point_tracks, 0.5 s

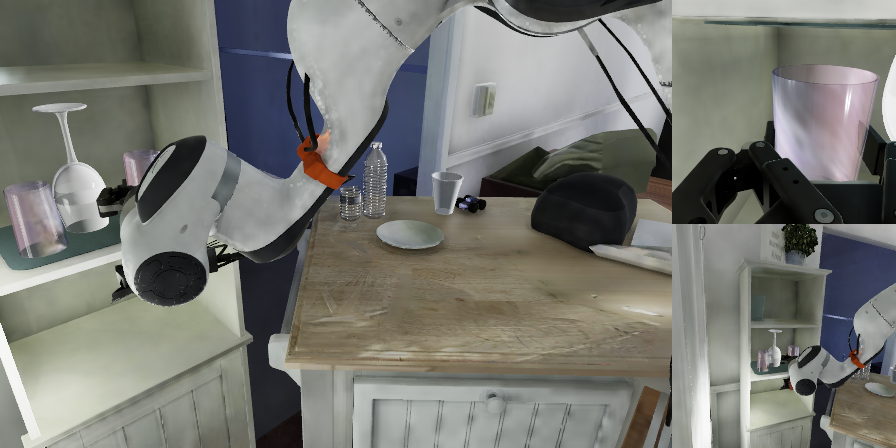R -310 -66 736, -42 -36 83, -91 18 -38, 61. Camera 496, 0 -92 -40
0: (152.5, 207.6, 0.636)
1: (172.7, 180.0, 0.751)
2: (119.8, 186.9, 0.721)

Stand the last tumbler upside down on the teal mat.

0: (147.8, 212.1, 0.658)
1: (156.0, 186.1, 0.766)
2: (130.0, 189.4, 0.751)
